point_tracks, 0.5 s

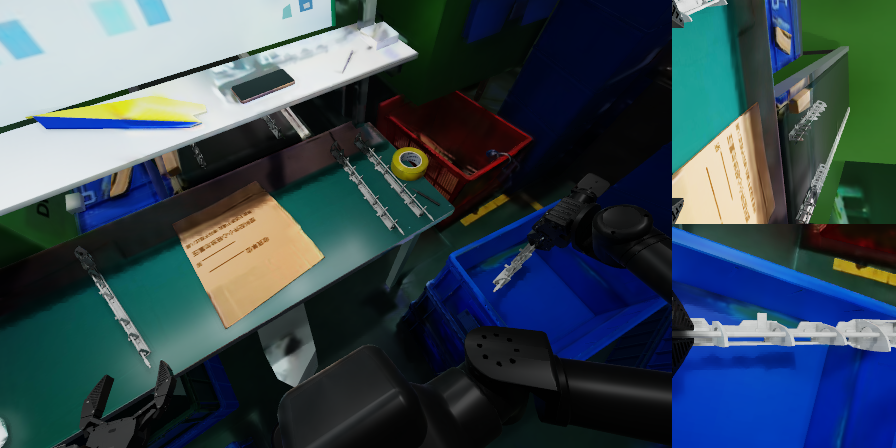R 571 53 819, 31 30 90, 65 63 -43, 5. L -435 305 638, -24 -65 72, 97 -21 12, 108. Camera 864, 0 -52 -85
0: (553.0, 230.8, 0.710)
1: (533.1, 239.8, 0.824)
2: (541.6, 245.6, 0.813)
10: (123.3, 424.8, 0.551)
11: (169.3, 354.4, 0.646)
12: (108.3, 370.2, 0.630)

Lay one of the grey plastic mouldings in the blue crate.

0: (598.7, 262.0, 0.707)
1: (580.6, 268.2, 0.814)
2: (587.2, 273.9, 0.803)
